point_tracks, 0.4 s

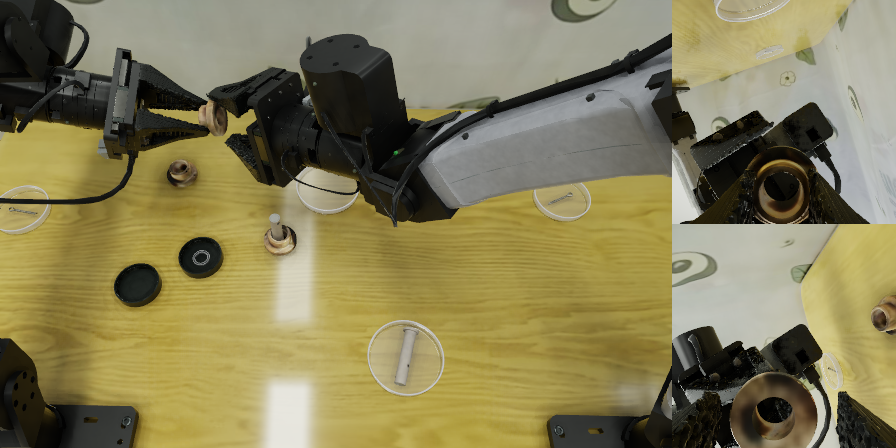R -118 -117 562, -81 -27 51, 16 74 65, 57. L -152 -117 566, 95 11 29, 4 -97 23, 28. Camera 564, 0 -54 -84
0: (314.7, 138.1, 0.500)
1: (217.4, 85.5, 0.537)
2: (238.5, 147.2, 0.587)
10: (80.2, 98.8, 0.530)
11: (201.2, 98.2, 0.571)
12: (196.9, 138.4, 0.560)

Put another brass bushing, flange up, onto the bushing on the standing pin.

0: (314.6, 137.7, 0.499)
1: (217.1, 83.7, 0.535)
2: (238.0, 146.0, 0.586)
10: (80.2, 99.1, 0.530)
11: (200.0, 110.2, 0.568)
12: (198.2, 126.8, 0.563)
